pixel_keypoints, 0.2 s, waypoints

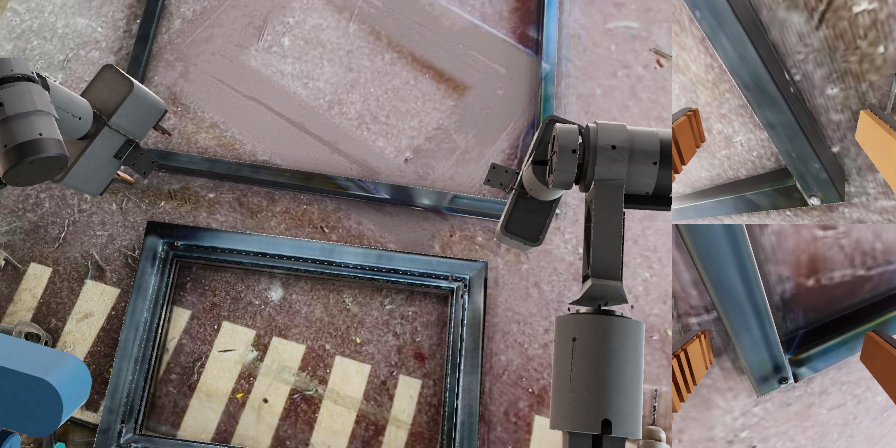R 233 -31 1028, 12 10 99, 39 -92 4, 68. L -237 -86 1042, 21 14 97, -62 78 2, 68. Camera 960, 1 -41 -91

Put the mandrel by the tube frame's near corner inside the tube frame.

R702444502678512502704418502 L262362501286442501332354501
